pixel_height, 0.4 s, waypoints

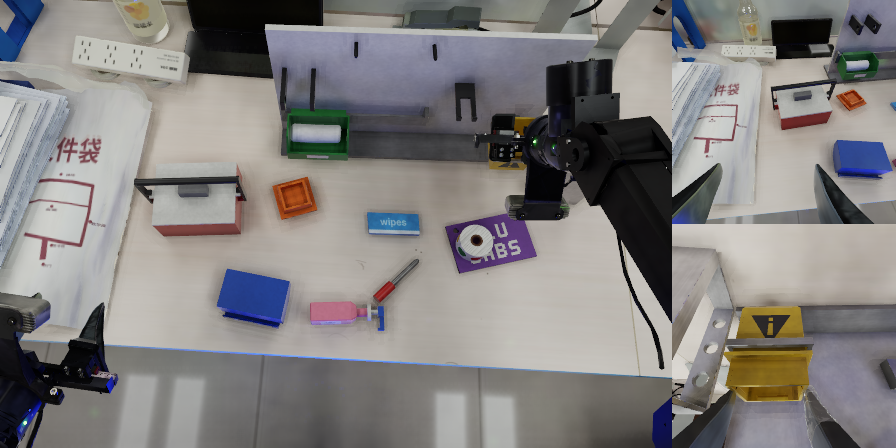R 265 650 343, 2 86 50, -100 0 3, 52. L -277 552 89, 12 50 86, 99 0 -14, 66. Camera 759, 1 95 31, 100 -1 0

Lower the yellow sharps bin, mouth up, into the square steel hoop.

R522139104499500500489 L066309206500500500499
